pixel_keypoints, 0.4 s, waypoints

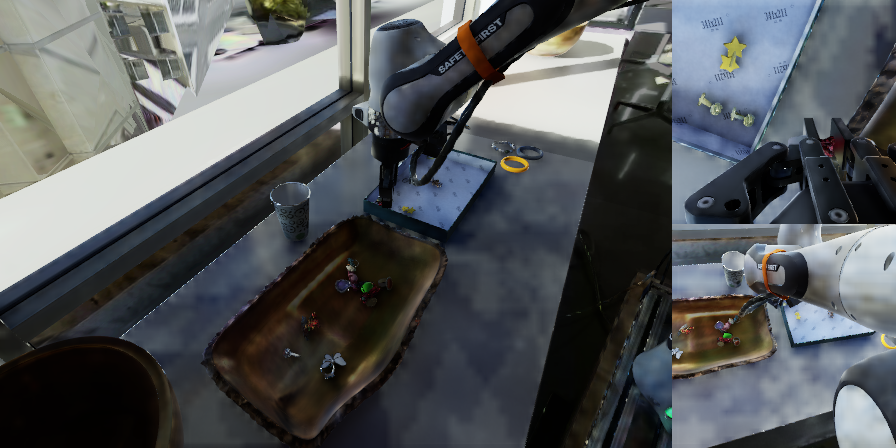R 112 -53 786, 5 75 66, -21 66 -72, 16. Camera 574, -4 -75 -66

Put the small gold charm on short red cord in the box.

R566363626562428605562434621
